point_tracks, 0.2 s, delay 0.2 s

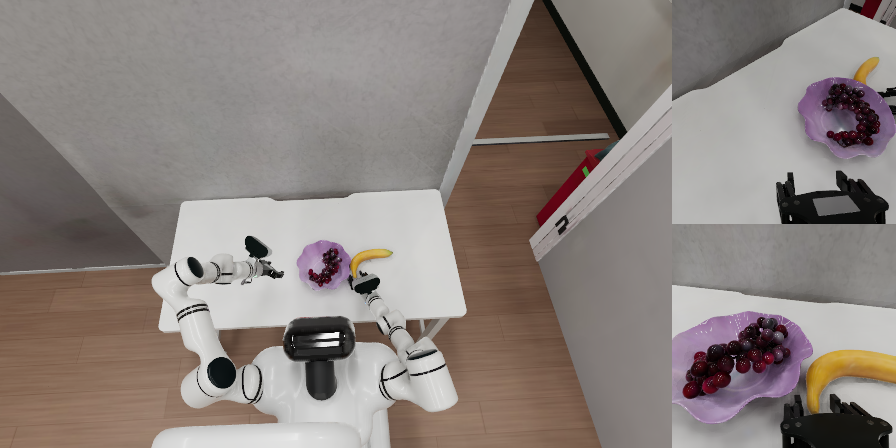R 82 212 1548, -28 -36 89, 93 -32 17, 40. L -231 168 1431, 31 8 95, 79 52 -31, 58. Camera 1468, -1 -50 -87
0: (366.9, 291.5, 1.441)
1: (349.5, 278.8, 1.543)
2: (363.1, 273.7, 1.553)
10: (258.2, 269.7, 1.318)
11: (282.2, 274.6, 1.419)
12: (266.7, 262.9, 1.443)

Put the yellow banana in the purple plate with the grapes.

0: (365.8, 290.5, 1.446)
1: (348.7, 277.8, 1.548)
2: (362.0, 272.9, 1.558)
10: (258.2, 269.7, 1.317)
11: (282.4, 274.7, 1.419)
12: (266.5, 262.9, 1.443)
